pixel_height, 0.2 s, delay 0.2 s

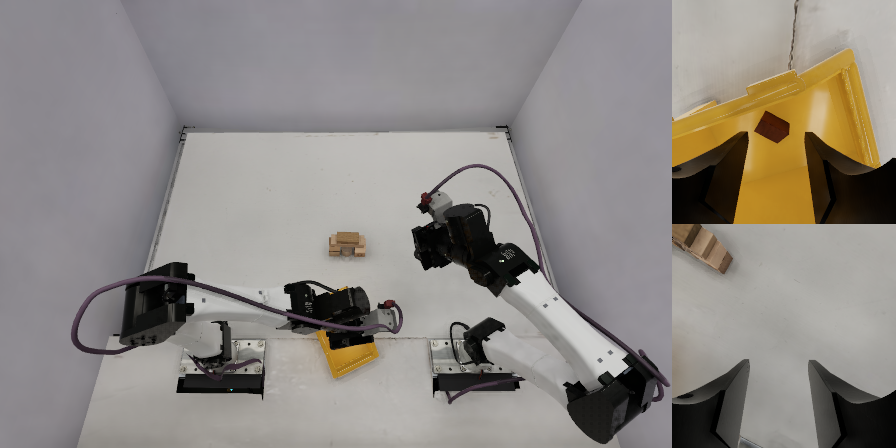R 216 797 383, -33 72 61, 88 0 48, 50. L 31 898 223, 52 85 8, 8 4 -100, 49. Camera 963, 0 87 50, 100 0 0

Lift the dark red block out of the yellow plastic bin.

R427251166500500500501 L348329056502496497501
